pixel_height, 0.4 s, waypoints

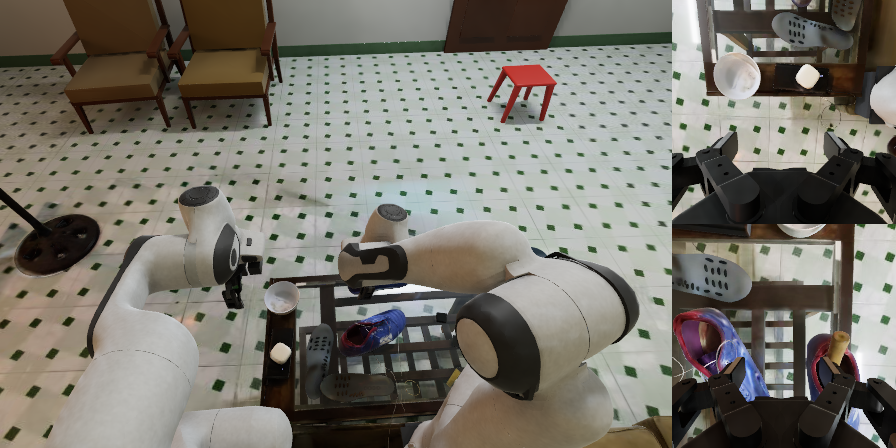R 49 910 534, -20 98 0, -7 -1 100, 74. L -253 757 436, 0 100 -1, 6 0 -100, 85. Camera 1061, -2 76 65, 100 2 0

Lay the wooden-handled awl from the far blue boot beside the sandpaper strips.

R357264152497497520499
